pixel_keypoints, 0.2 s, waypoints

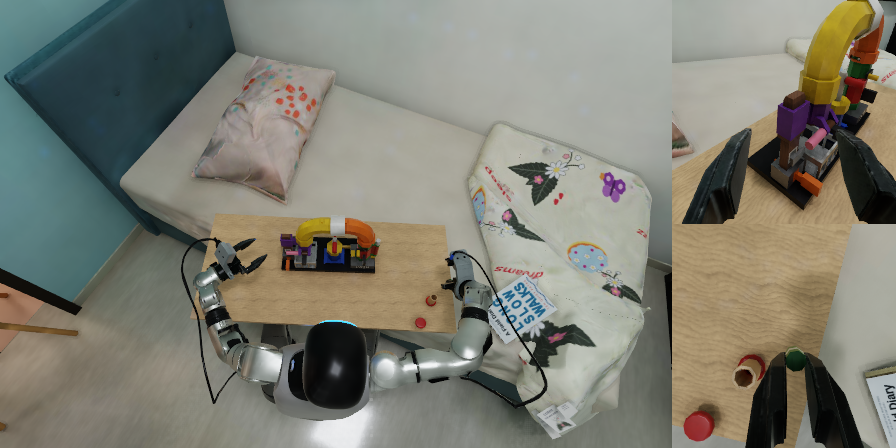R 347 178 1099, -12 -2 99, 98 -16 11, 13. L -227 72 1055, 78 -54 32, 62 69 -37, 61. Camera 1226, 2 -48 -87

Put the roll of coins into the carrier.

R631603508610594508617592507 L387573500429551502416524498
